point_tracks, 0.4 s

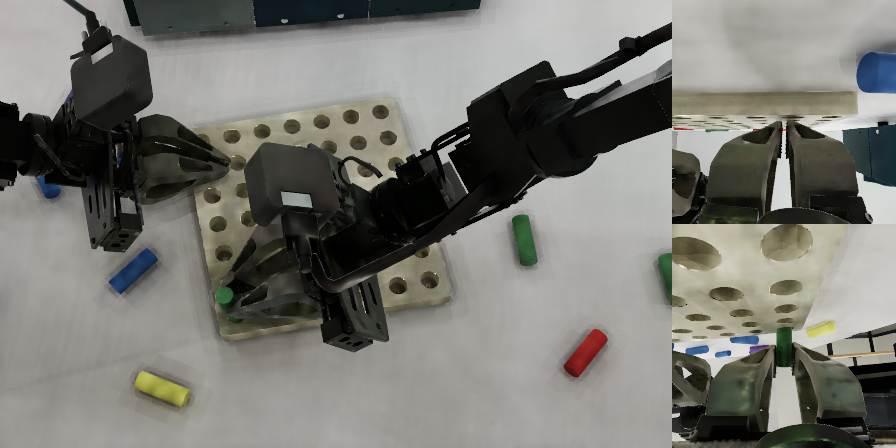R -72 55 704, -79 42 45, 18 85 -49, 12. L -100 -46 765, 82 8 57, -20 -89 41, 2. Camera 702, 0 -42 -91
0: (368.7, 229.9, 0.650)
1: (237.2, 278.6, 0.712)
2: (242.6, 316.6, 0.697)
10: (67.6, 148.3, 0.696)
11: (210.9, 155.2, 0.769)
12: (214.8, 178.4, 0.760)

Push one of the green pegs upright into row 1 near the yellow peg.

0: (369.6, 235.1, 0.655)
1: (239.5, 289.5, 0.714)
2: (242.7, 313.2, 0.704)
10: (73.1, 160.2, 0.702)
11: (213.0, 170.3, 0.777)
12: (216.8, 193.3, 0.767)
